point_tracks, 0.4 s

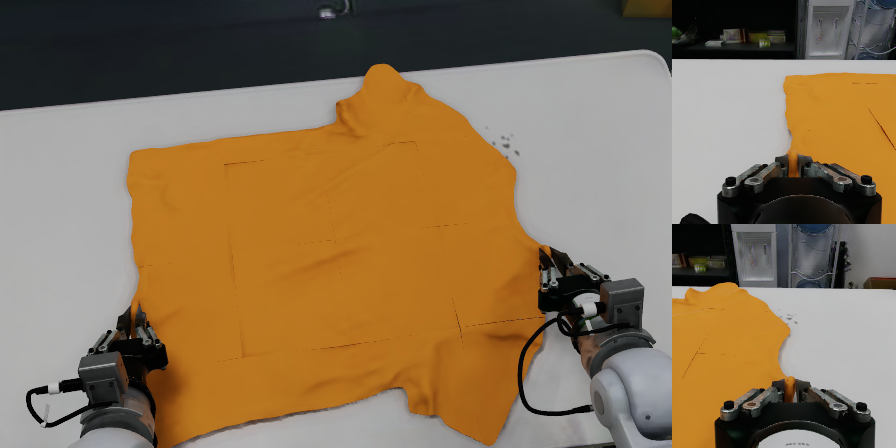R 280 38 1168, -13 -48 87, 99 -13 8, 12. L -258 111 1127, -11 -47 87, 99 -13 6, 10. Camera 1076, 0 -48 -87
0: (580.2, 302.2, 1.064)
1: (534.6, 254.0, 1.167)
2: (557.9, 250.7, 1.169)
10: (126.2, 368.1, 1.023)
11: (147.0, 308.9, 1.128)
12: (123.4, 312.1, 1.126)

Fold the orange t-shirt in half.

0: (597.9, 313.0, 1.011)
1: (554.0, 257.1, 1.112)
2: (569.3, 255.0, 1.113)
10: (114.3, 378.3, 0.971)
11: (132.1, 312.1, 1.074)
12: (115.3, 314.3, 1.073)
